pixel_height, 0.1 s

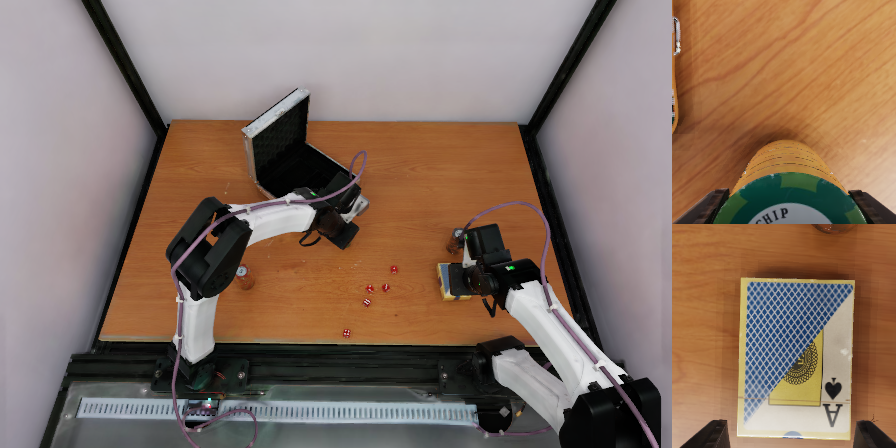R 277 845 373, -2 91 42, 100 -1 6, 42. L 11 884 514, 27 91 30, 75 0 -66, 40. Camera 934, -1 85 52, 100 1 0

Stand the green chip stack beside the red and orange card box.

R446272081502493502499 L332226097499497500460
